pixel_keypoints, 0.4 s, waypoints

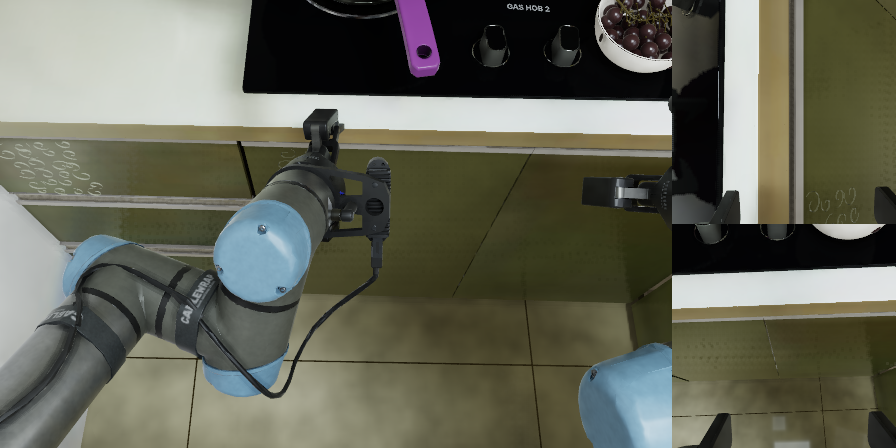R 315 -32 657, 1 -7 100, 100 4 -1, 87. L 1 -79 799, 23 -33 91, 1 94 34, 86. Camera 694, 0 -41 -91

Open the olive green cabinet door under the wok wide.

L492514597502429544501398556
